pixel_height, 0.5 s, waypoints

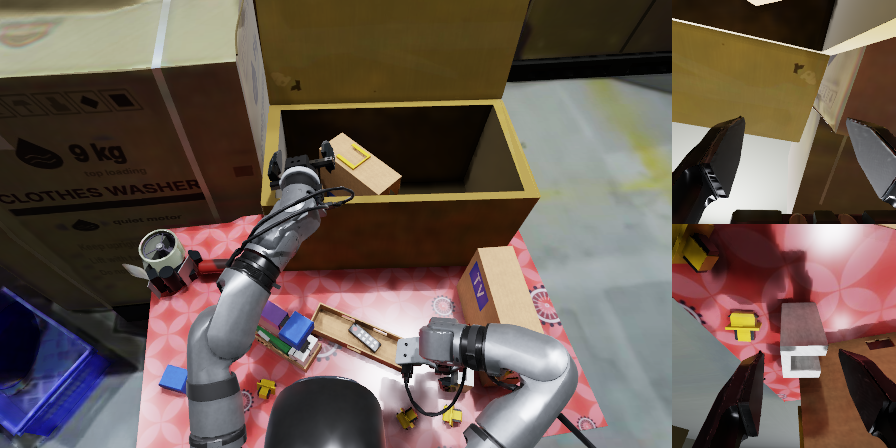R 214 817 199, 26 96 -7, 19 2 98, 58. L -61 533 510, -2 23 97, -98 20 -6, 79. Camera 899, 0 83 55, 100 0 0

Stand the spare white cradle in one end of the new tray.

R450374055502500499499 L303150366500500500501
